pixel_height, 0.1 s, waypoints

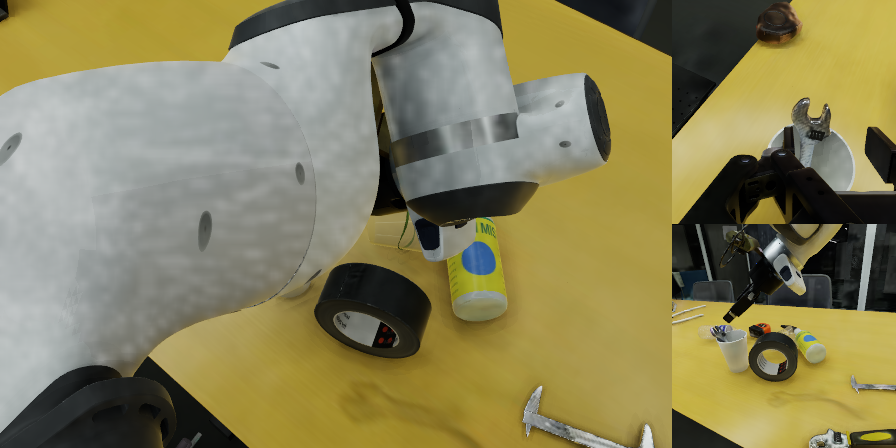R -52 624 454, -74 62 25, 24 -10 97, 56. Camera 796, 0 83 56, 100 0 0

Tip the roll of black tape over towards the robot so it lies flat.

R307213167492504480499
